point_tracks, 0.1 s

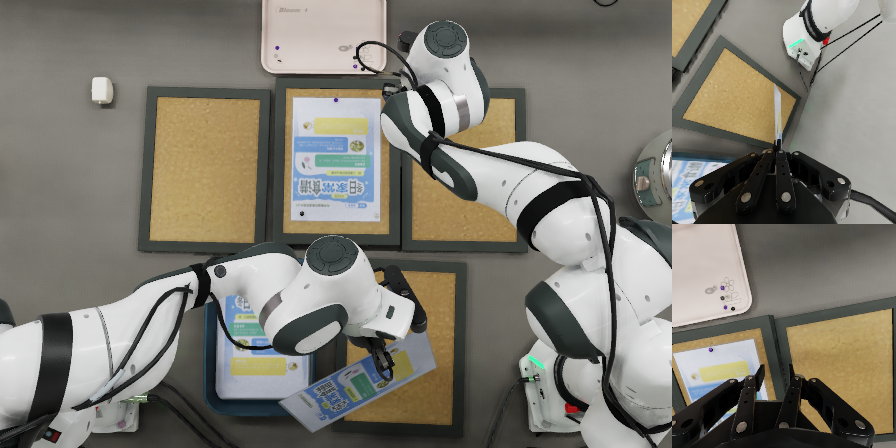R 162 -260 1186, -4 9 99, 98 20 2, 42. L 82 242 982, 26 57 78, 37 69 -62, 2. Camera 1267, 0 -9 -100
0: (418.3, 89.8, 1.067)
1: (394.5, 105.5, 1.186)
2: (421.7, 111.1, 1.187)
10: (366.6, 326.9, 0.889)
11: (382.7, 358.8, 0.976)
12: (377.7, 349.0, 0.989)

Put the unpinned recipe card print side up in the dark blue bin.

0: (406.9, 82.4, 1.106)
1: (386.7, 100.5, 1.225)
2: (413.2, 102.1, 1.225)
10: (370.8, 319.3, 0.888)
11: (379.8, 354.8, 0.974)
12: (376.6, 345.3, 0.987)
